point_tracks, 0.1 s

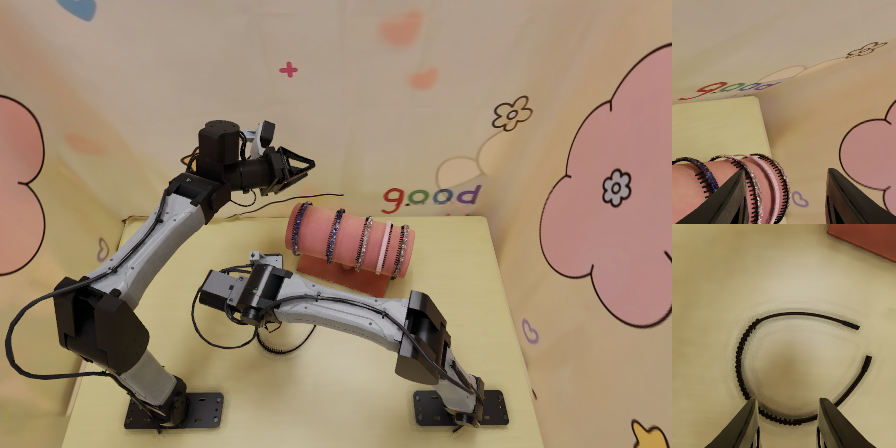R -136 170 789, -7 18 98, 99 -6 8, 29. L -66 -114 768, 85 -17 50, 44 -29 -85, 41. Camera 912, 2 -54 -84
0: (265.6, 305.8, 0.671)
1: (260.5, 304.6, 0.787)
2: (283.8, 302.8, 0.791)
10: (248.3, 174.7, 0.708)
11: (310.0, 162.4, 0.742)
12: (299.2, 174.7, 0.793)

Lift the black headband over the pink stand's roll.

0: (254.1, 311.6, 0.687)
1: (250.8, 315.9, 0.800)
2: (274.2, 312.3, 0.805)
10: (242.5, 173.8, 0.698)
11: (304.2, 159.0, 0.736)
12: (292.6, 171.4, 0.787)
